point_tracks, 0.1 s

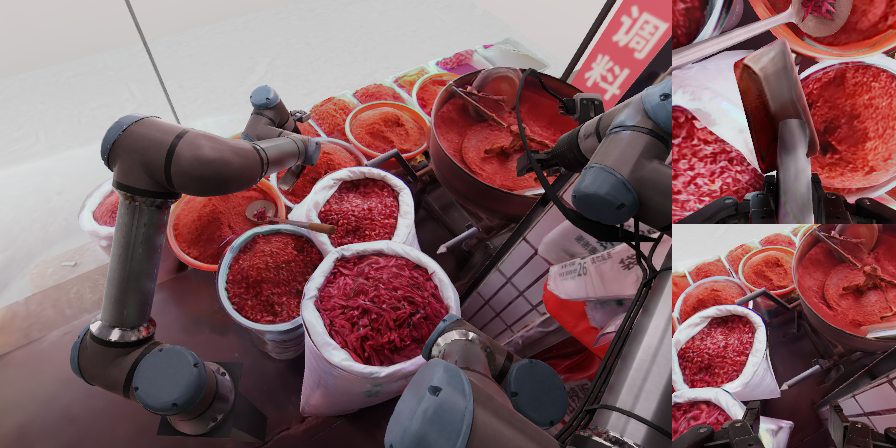R 411 -109 774, -7 13 99, 100 1 7, 58. L -109 -230 1299, 30 38 88, -44 -76 48, 31. Camera 1297, 3 -55 -84
0: (576.4, 152.6, 0.655)
1: (517.2, 170.9, 0.771)
2: (553.8, 171.5, 0.777)
10: (290.5, 137.2, 1.193)
11: (301.6, 152.4, 1.311)
12: (307.5, 162.4, 1.286)

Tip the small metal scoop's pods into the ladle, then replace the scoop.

0: (576.4, 152.6, 0.655)
1: (517.3, 170.9, 0.771)
2: (553.7, 171.6, 0.777)
10: (328.8, 143.8, 1.162)
11: (332.0, 165.5, 1.271)
12: (335.2, 169.4, 1.261)
